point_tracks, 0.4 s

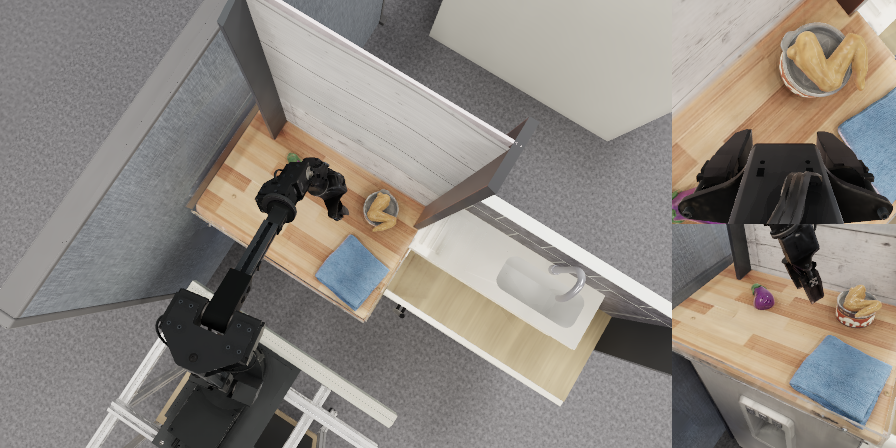R 3 -49 779, 36 16 92, 24 94 -26, 50. Camera 828, 0 -10 -99
0: (310.4, 180.7, 0.669)
1: (333.0, 180.3, 0.788)
2: (342.0, 215.0, 0.770)

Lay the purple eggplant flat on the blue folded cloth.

0: (298.4, 167.7, 0.658)
1: (302.2, 174.7, 0.783)
2: (332.9, 194.8, 0.765)
